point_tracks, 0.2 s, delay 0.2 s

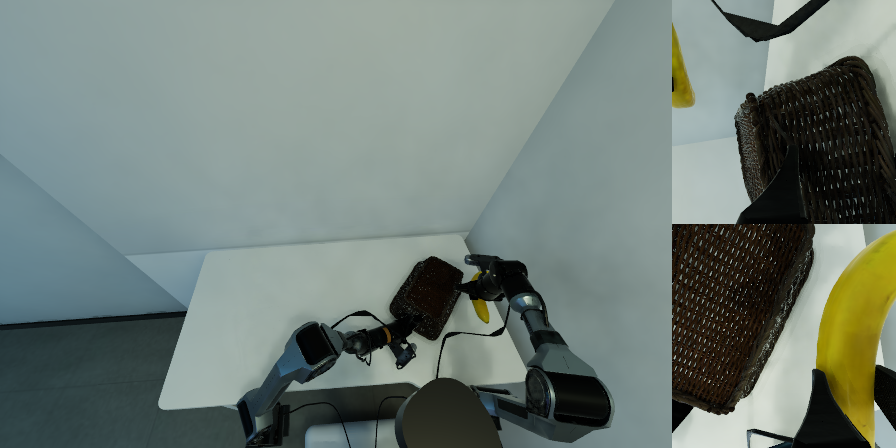R 446 225 796, 17 50 85, 98 1 -20, 34. L 269 350 874, 85 -3 52, -31 77 55, 72. Camera 962, -3 -65 -76
0: (491.9, 284.4, 0.694)
1: (468.9, 295.2, 0.801)
2: (487.8, 296.5, 0.791)
10: (388.0, 334.5, 0.812)
11: (407.7, 332.7, 0.900)
12: (420.6, 318.0, 0.849)

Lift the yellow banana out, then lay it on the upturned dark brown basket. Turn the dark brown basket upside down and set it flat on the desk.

0: (449.1, 269.2, 0.743)
1: (435.3, 280.4, 0.851)
2: (449.0, 282.3, 0.840)
10: (377.6, 339.8, 0.789)
11: (395.3, 341.9, 0.881)
12: (411.4, 327.2, 0.835)
